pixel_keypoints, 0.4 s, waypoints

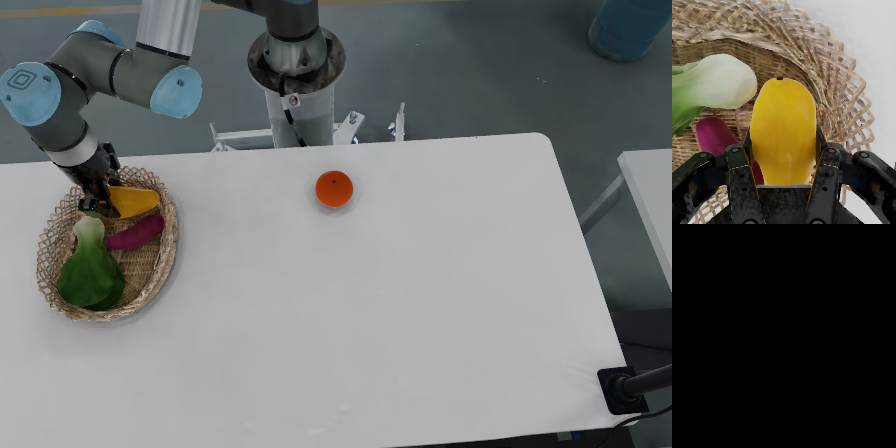R -419 -44 932, 0 47 89, -1 -89 47, 52. Camera 864, 0 -46 -89

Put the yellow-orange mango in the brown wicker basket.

R256418513280499508288442515
